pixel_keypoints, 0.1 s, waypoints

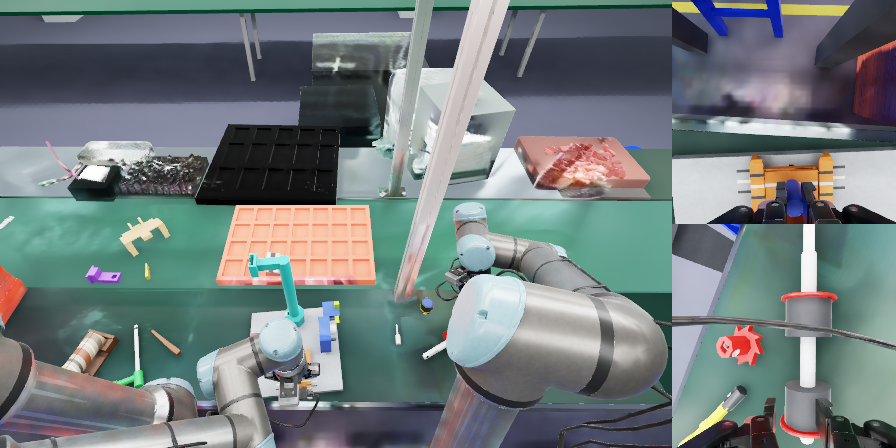R 402 247 1001, 24 90 38, -43 -25 87, 36. L -103 391 910, -1 59 81, -100 4 -4, 16. Camera 974, 0 -68 -73

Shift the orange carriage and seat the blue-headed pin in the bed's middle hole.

R639578499650638504636626496 L455712503456730503464730502
